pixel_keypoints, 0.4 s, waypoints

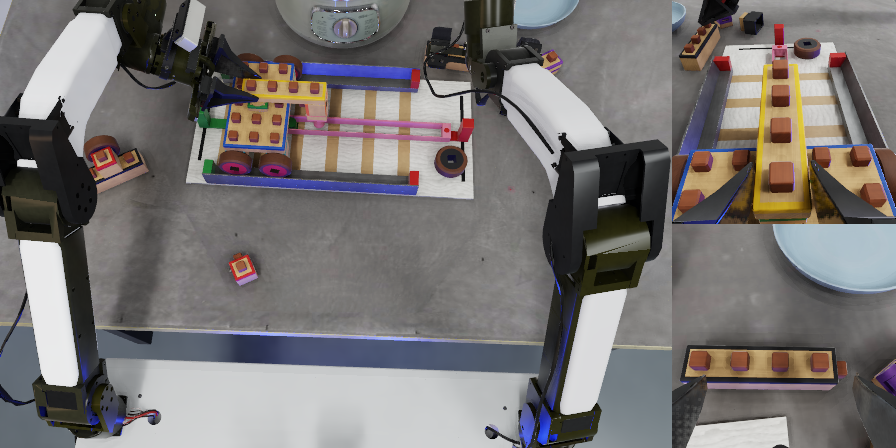R 231 -284 870, 13 -40 91, 99 15 -7, 87. L -127 -207 805, 89 22 40, -8 93 -35, 31. Camera 795, -1 -35 -94

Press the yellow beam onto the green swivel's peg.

R650255500606235500674248500 L340269522414322539416307526
